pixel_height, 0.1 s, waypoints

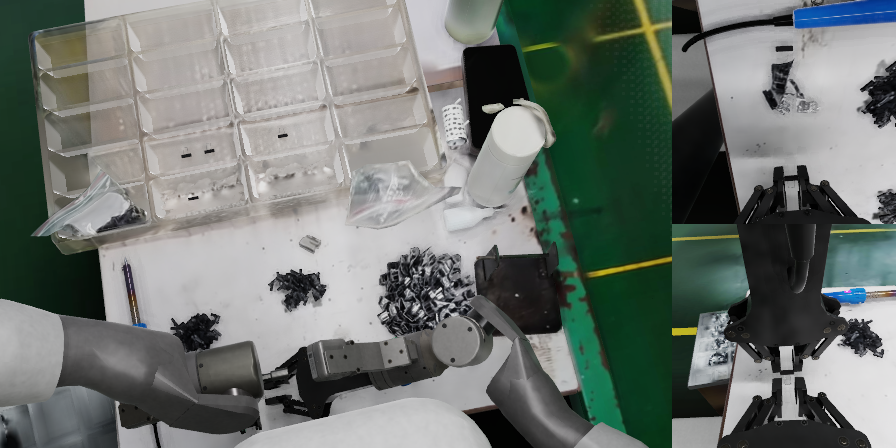R -81 1079 94, -91 38 -19, -20 0 98, 12. L -111 1080 87, 0 100 0, -21 0 98, 13. Camera 1117, 0 96 28, 100 0 0

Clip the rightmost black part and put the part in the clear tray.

R277393041500500500501 L247392038500495500487
